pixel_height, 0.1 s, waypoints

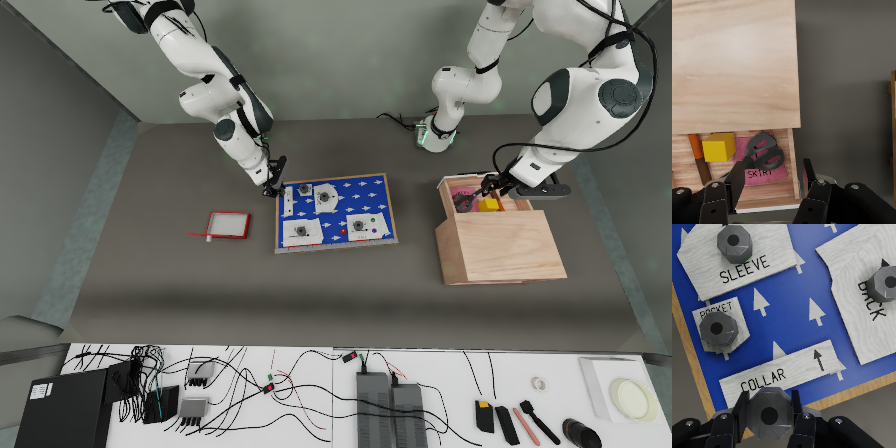R -270 848 451, 21 98 -6, -26 0 -96, 39. L 468 658 329, 0 100 0, -100 0 1, 53. Camera 1054, -4 94 33, 100 4 0

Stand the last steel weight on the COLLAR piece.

R287198169500500501461 L493193396500499500499
